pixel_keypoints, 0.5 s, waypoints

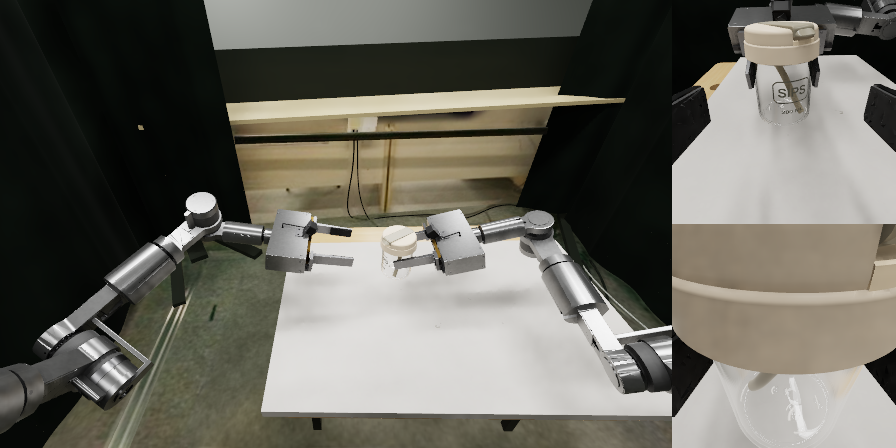R 144 68 758, -96 23 17, 0 -59 81, 71. L 25 52 743, 99 13 9, -1 60 -80, 94. Base. Camera 624, -2 -81 -59

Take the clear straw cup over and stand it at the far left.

R612526500563561504558526496 L489547547540584545535532547 B500500501
